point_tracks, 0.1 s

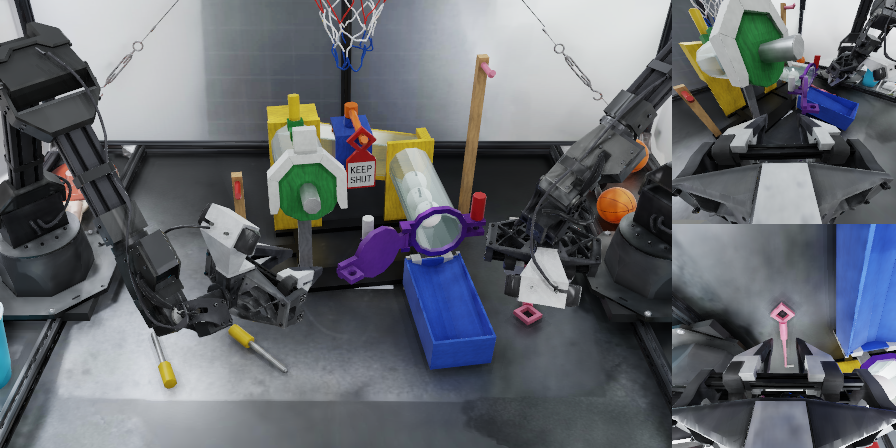R 288 84 1032, 6 58 81, -97 -14 18, 38. L -49 53 950, 65 -26 71, 74 41 -53, 50. Camera 729, 0 -81 -59
0: (546.1, 235.0, 0.935)
1: (551.3, 284.1, 1.027)
2: (511.4, 277.9, 1.037)
10: (233.1, 292.0, 0.865)
11: (318.9, 274.2, 0.932)
12: (282.2, 251.7, 0.969)

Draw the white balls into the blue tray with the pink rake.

0: (547.2, 235.2, 0.934)
1: (552.3, 283.9, 1.027)
2: (512.4, 277.7, 1.038)
10: (233.6, 290.5, 0.864)
11: (319.7, 272.4, 0.930)
12: (282.4, 250.0, 0.968)
